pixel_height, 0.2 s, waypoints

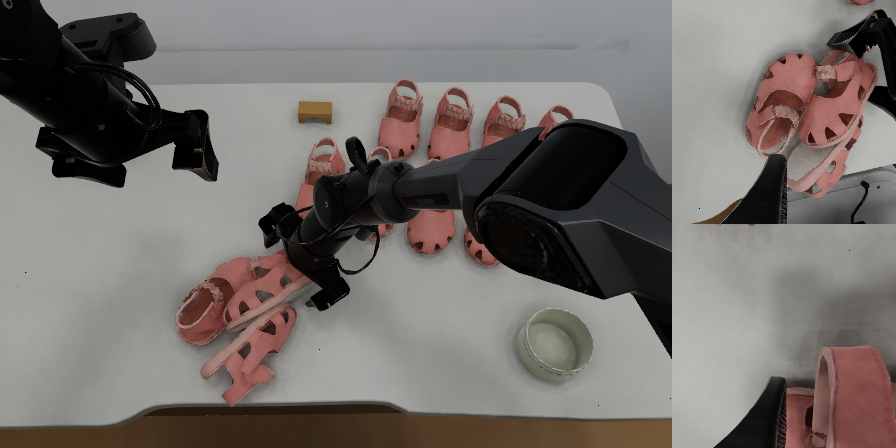R -59 673 330, -33 94 8, 58 27 -76, 96. L -169 411 310, 23 95 19, 97 -22 -8, 94. Camera 712, 0 86 52, 100 0 0

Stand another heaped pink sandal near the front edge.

R291271035500501501497 L162169300500500500501
